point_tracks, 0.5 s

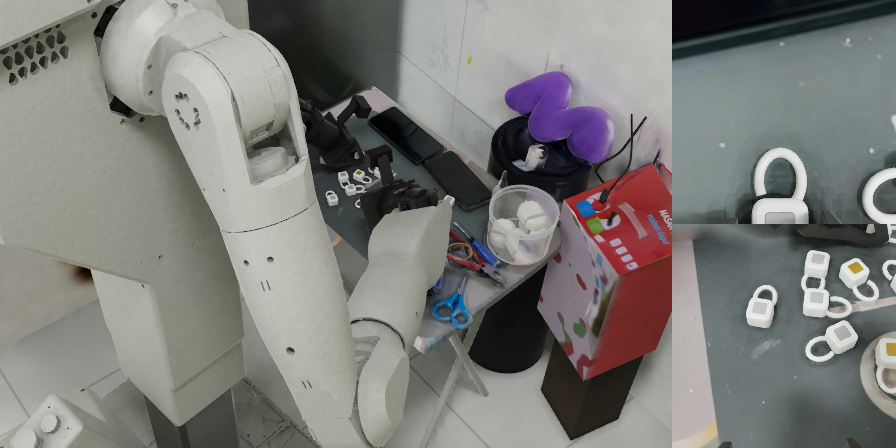R 66 -40 1763, -34 -11 93, 90 -32 30, 39. L 41 -140 1982, 62 29 72, 40 67 -62, 29. Base. Head 0 63. Camera 1381, 0 -68 -74
0: (400.1, 208.1, 1.651)
1: (358.4, 207.0, 1.754)
2: (387.4, 196.9, 1.772)
10: (318.6, 133.1, 1.895)
11: (361.6, 162.2, 1.967)
12: (351.5, 147.0, 1.997)
base: (0.000, 0.000, 0.000)
head: (0.000, 1.104)

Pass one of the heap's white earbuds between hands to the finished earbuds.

0: (400.1, 208.1, 1.651)
1: (358.3, 207.0, 1.754)
2: (387.4, 196.8, 1.772)
10: (318.8, 132.8, 1.895)
11: (360.2, 159.5, 1.971)
12: (353.2, 149.1, 1.992)
